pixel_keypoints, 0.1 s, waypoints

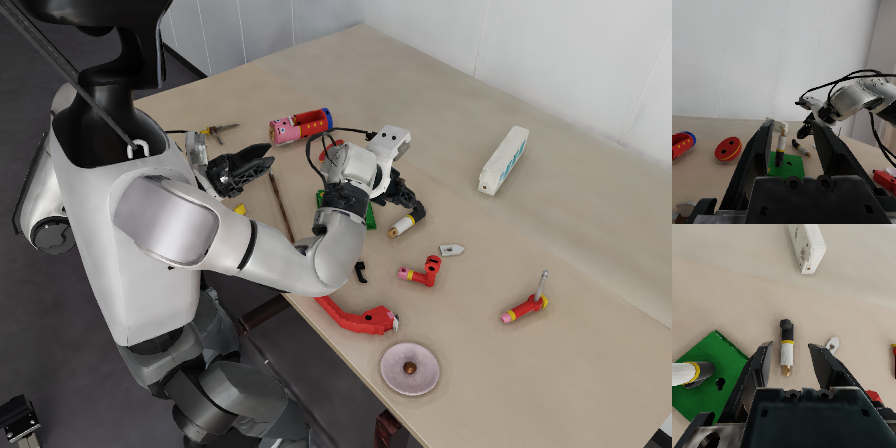R 111 -44 855, 57 26 78, 71 33 -62, 42. L -113 -114 824, 88 -46 -9, 22 57 -79, 42. Camera 624, 0 -73 -69

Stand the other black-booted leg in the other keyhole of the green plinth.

R540422501553456506583479506 L368448500432409502429385498
